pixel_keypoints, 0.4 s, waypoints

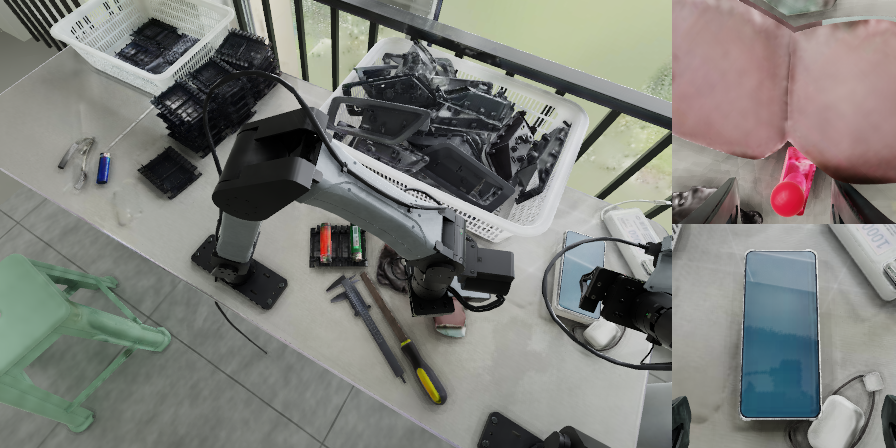R 444 105 574, 21 -14 97, 94 31 -16, 95. L 165 138 684, 12 45 88, 6 89 -46, 45. Camera 695, -1 -47 -88

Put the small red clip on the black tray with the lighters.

R831644500741581501821619499 L595581496588620512586604482
